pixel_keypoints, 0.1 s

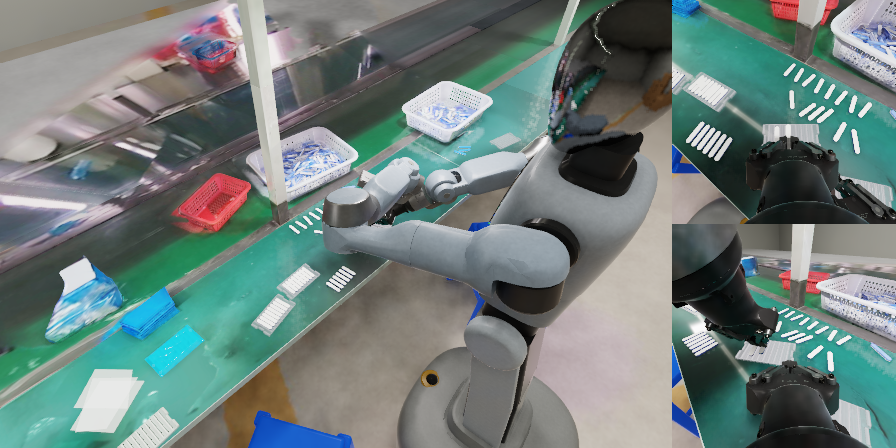R 82 5 1400, -81 41 42, 0 -71 70, 0. L 45 34 1354, -45 56 70, 19 -70 69, 8. Camera 1016, 0 -70 -72

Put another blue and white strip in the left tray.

R556479500 L534485503515514500514521505
